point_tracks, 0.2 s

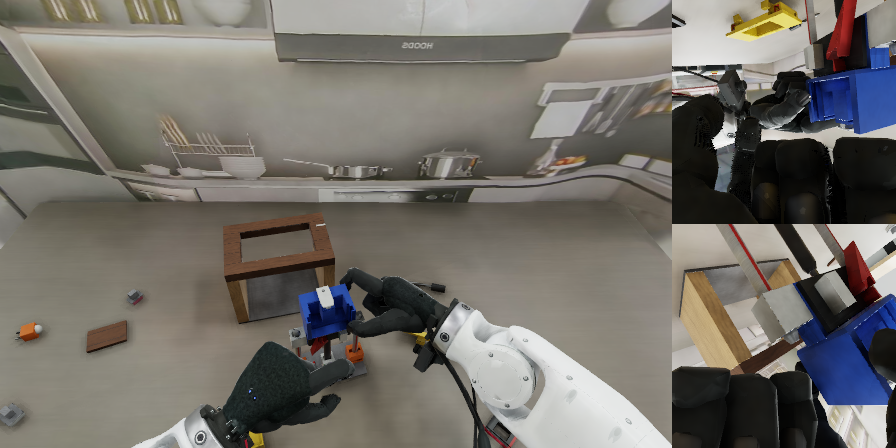R 25 140 616, -94 35 5, 22 67 -71, 47, tips -29 -119 182, -27 -182 182, -15 -132 119, 0 -126 108, 13 -127 98. L 6 217 512, 84 37 39, 28 -92 26, 18, tips -7 142 186, -7 168 180, -9 142 118, 2 139 106, 16 129 87. Camera 694, 1 -72 -69
0: (422.4, 285.4, 0.611)
1: (346.7, 294.3, 0.640)
2: (356.9, 329.1, 0.592)
3: (-0.029, -0.119, 0.182)
4: (-0.027, -0.182, 0.182)
5: (-0.015, -0.132, 0.119)
6: (0.000, -0.126, 0.108)
7: (0.013, -0.127, 0.098)
10: (257.0, 366.9, 0.465)
11: (344.2, 372.5, 0.517)
12: (336.2, 401.7, 0.507)
13: (-0.007, 0.142, 0.186)
14: (-0.007, 0.168, 0.180)
15: (-0.009, 0.142, 0.118)
16: (0.002, 0.139, 0.106)
17: (0.016, 0.129, 0.087)

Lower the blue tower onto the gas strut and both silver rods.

0: (421.8, 287.8, 0.615)
1: (347.1, 298.3, 0.642)
2: (356.2, 329.3, 0.599)
3: (-0.030, -0.119, 0.182)
10: (256.9, 367.1, 0.465)
11: (344.3, 372.2, 0.517)
12: (336.0, 402.5, 0.507)
